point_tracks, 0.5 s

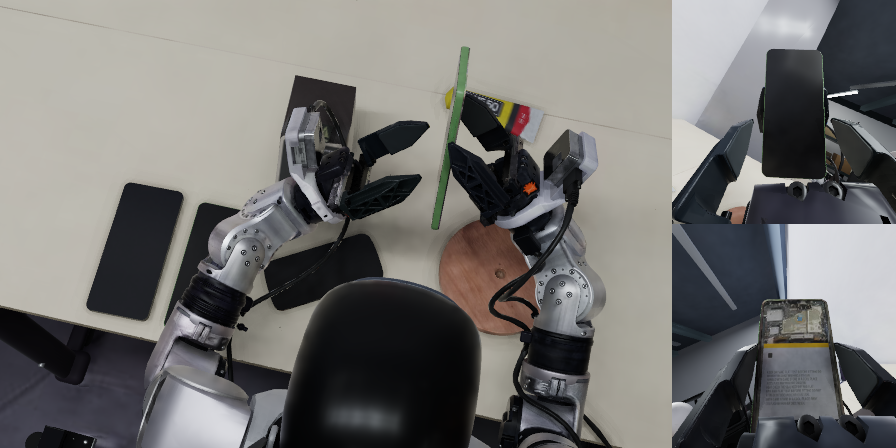R 115 -90 766, -61 -64 -47, 17 -68 72, 76. L 75 -67 801, 80 -34 -49, -18 65 -74, 82. Camera 955, 0 -37 -93
0: (526.6, 211.6, 0.822)
1: (457.9, 158.7, 0.732)
2: (464.2, 96.6, 0.800)
10: (315.5, 197.8, 0.860)
11: (408.2, 186.6, 0.764)
12: (419.9, 123.8, 0.838)

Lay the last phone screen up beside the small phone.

0: (527.9, 208.5, 0.818)
1: (460.8, 142.9, 0.741)
2: (464.1, 106.0, 0.780)
10: (316.6, 192.6, 0.853)
11: (408.9, 185.4, 0.754)
12: (422.0, 117.6, 0.827)
